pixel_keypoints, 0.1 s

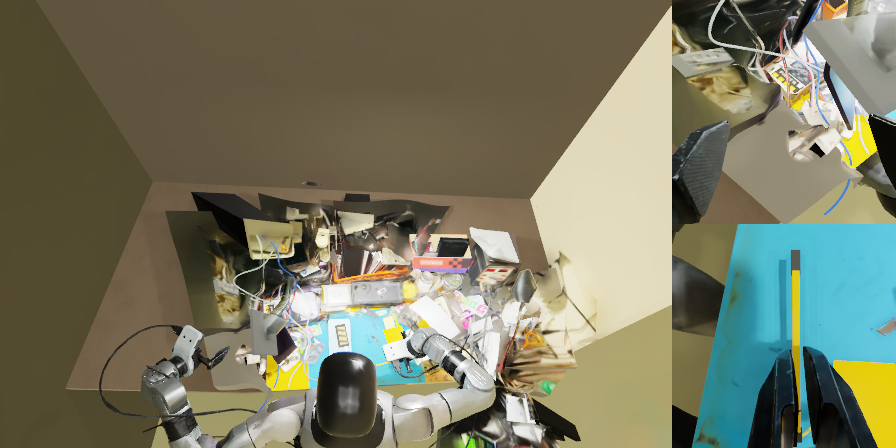R 177 422 1150, -45 59 67, -27 -80 53, 5. L -318 304 961, 44 -24 86, 86 39 -33, 82. Camera 1229, 0 -55 -84

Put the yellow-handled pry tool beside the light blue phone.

R570670511553702507550695501 L341714500
